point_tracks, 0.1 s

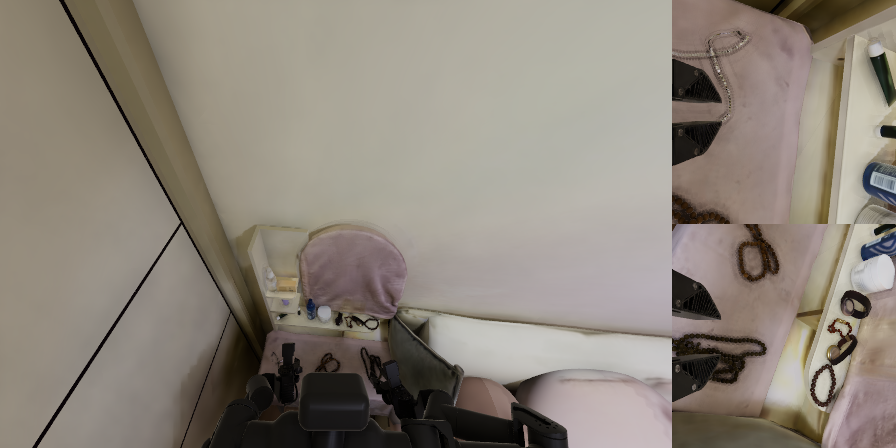R 170 593 1082, -25 6 97, 94 -22 26, 33. L -188 598 1178, -6 15 99, 100 -2 7, 19. Camera 1339, 4 -69 -72
0: (392.3, 388.3, 0.967)
1: (372.6, 375.0, 1.076)
2: (384.6, 370.2, 1.089)
10: (289.8, 372.6, 1.060)
11: (297.2, 361.6, 1.179)
12: (288.2, 362.0, 1.177)

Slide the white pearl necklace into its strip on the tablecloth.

0: (392.2, 388.3, 0.967)
1: (372.4, 375.0, 1.075)
2: (384.6, 370.1, 1.090)
10: (284.4, 379.2, 1.027)
11: (290.8, 363.2, 1.149)
12: (281.1, 364.6, 1.143)
